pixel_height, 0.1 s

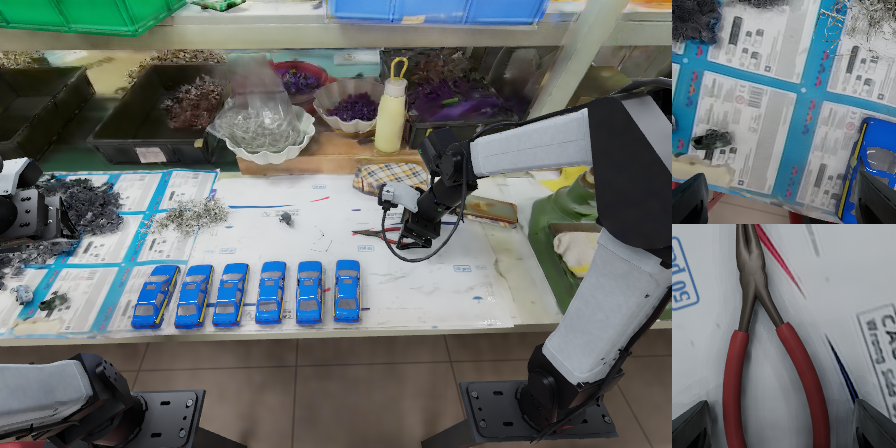R 148 532 420, -37 92 11, 26 -1 97, 71. L -455 389 294, -9 94 33, 96 0 29, 73. Camera 549, 0 77 64, 100 0 0

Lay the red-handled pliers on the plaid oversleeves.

R404234015499500499499 L045239160500500500501
